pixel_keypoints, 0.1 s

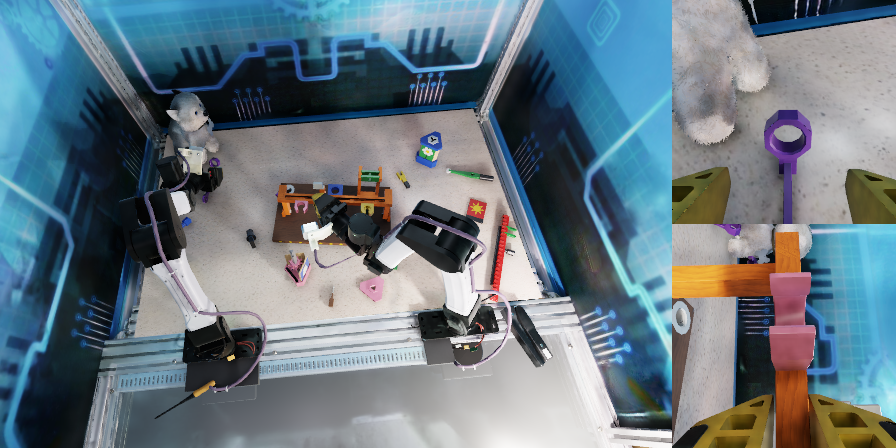R -52 -65 979, -67 -65 36, -2 -47 -88, 14. L -402 -172 1137, 14 -52 84, 99 12 -9, 56. Camera 982, -2 -47 -89

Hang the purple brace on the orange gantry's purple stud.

R511507500481467494480461506 L357438506387418508361415508
